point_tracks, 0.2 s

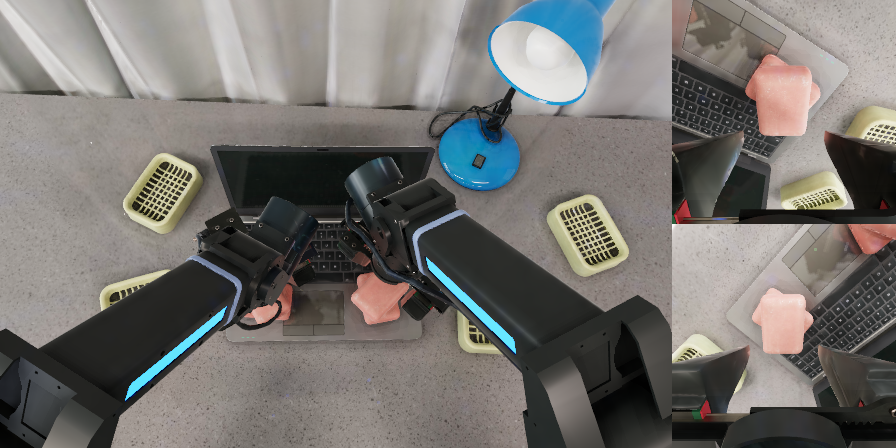R 70 78 745, -2 34 94, -72 -66 23, 70. L -109 89 749, -13 15 98, -86 48 -19, 70. Camera 844, 2 -36 -93
0: (397.0, 254.7, 0.633)
1: (410.0, 301.9, 0.735)
2: (362.5, 257.9, 0.756)
10: (257.6, 283.0, 0.631)
11: (229.8, 303.0, 0.740)
12: (286.6, 271.1, 0.758)

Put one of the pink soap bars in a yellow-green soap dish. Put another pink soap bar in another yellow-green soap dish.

0: (395.4, 258.0, 0.647)
1: (407.7, 305.6, 0.748)
2: (362.1, 262.1, 0.769)
10: (257.8, 283.7, 0.635)
11: (229.1, 304.2, 0.743)
12: (285.8, 272.5, 0.762)
